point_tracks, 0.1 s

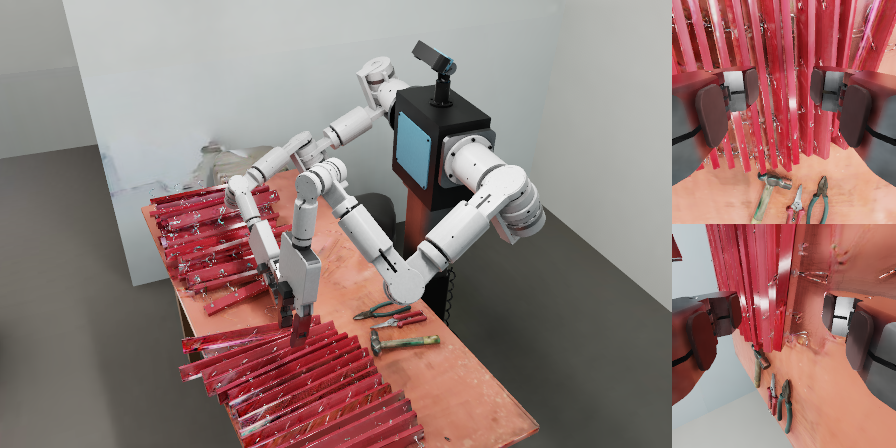R -137 263 1806, 39 87 -28, -23 39 89, 100. L -120 292 1608, -12 85 51, -42 -51 75, 68. Camera 1298, 0 -83 -56
0: (275.7, 275.8, 1.840)
1: (293.7, 306.4, 1.753)
2: (287.2, 316.9, 1.859)
10: (295.1, 297.9, 1.547)
11: (285.1, 323.1, 1.641)
12: (297.2, 344.4, 1.575)

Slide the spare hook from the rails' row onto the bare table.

0: (278.5, 272.3, 1.846)
1: (294.1, 306.0, 1.764)
2: (287.4, 312.9, 1.875)
10: (295.0, 297.9, 1.547)
11: (285.2, 323.5, 1.640)
12: (296.9, 344.0, 1.576)
